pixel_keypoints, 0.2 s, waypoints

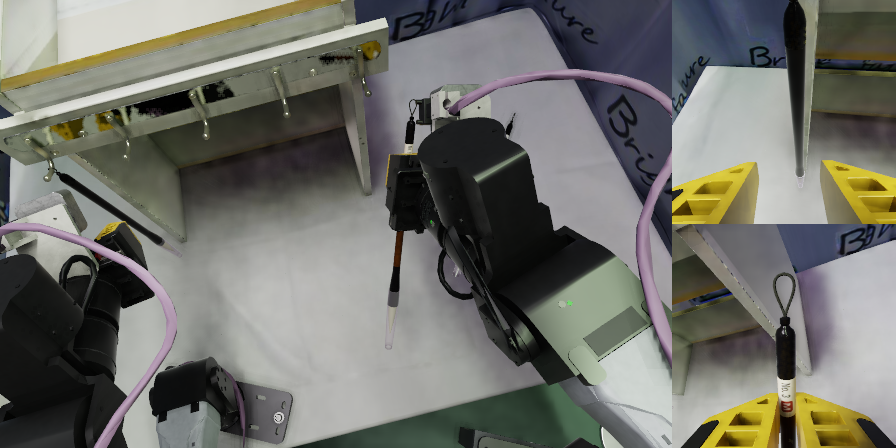R 78 -64 500, -24 -50 83, 97 -8 24, 8. L -261 18 516, -30 -58 76, 92 -37 8, 32. Camera 719, -11 -34 -93

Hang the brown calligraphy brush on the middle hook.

R596526432534389397554387397 L251644500283512500242536501
